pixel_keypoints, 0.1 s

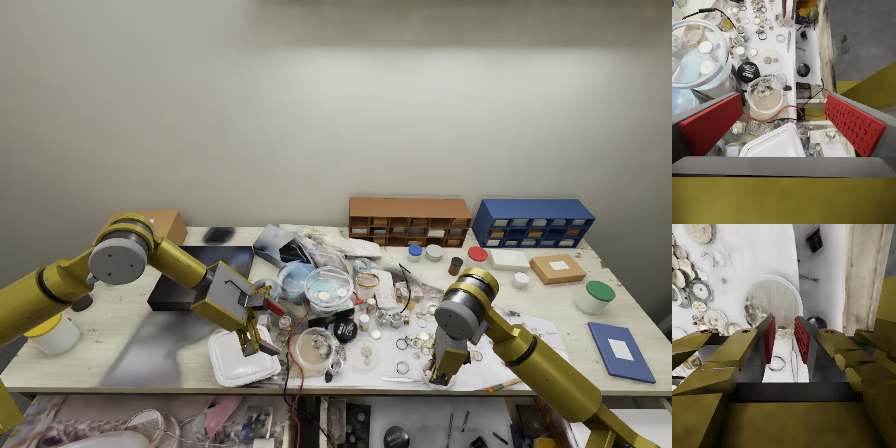R 236 358 766, 0 74 67, -20 66 -72, 22. L -119 230 680, 57 62 54, -1 66 -75, 83. Base. Camera 808, 0 -75 -66

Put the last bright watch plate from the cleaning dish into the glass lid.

R608690495599716490596736499 L403621500 B500500500
